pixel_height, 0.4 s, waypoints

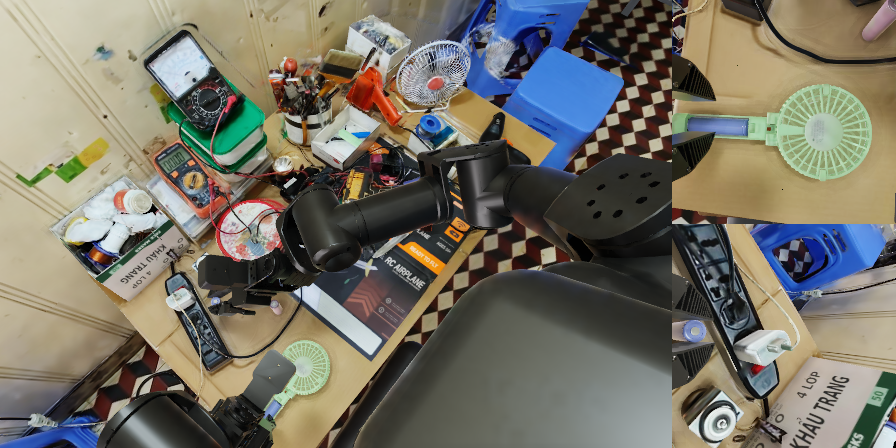R -237 798 172, -70 70 -10, -14 0 99, 18. L -139 787 -33, 2 100 10, 81 4 -58, 26. Camera 856, 0 92 39, 100 0 0

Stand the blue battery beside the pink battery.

R218301057500500500482 L257421065493504503499
